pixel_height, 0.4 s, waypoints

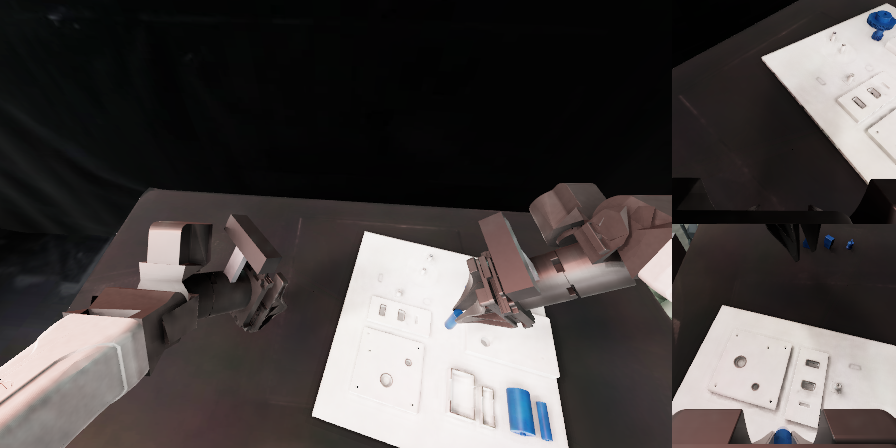R 202 420 166, -71 71 2, 2 -1 100, 12. L -97 473 211, 60 63 48, 64 -3 -77, 40. Camera 550, 2 78 63, 100 -2 0

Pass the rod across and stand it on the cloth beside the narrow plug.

R463315130500500500488 L372311102518550471502
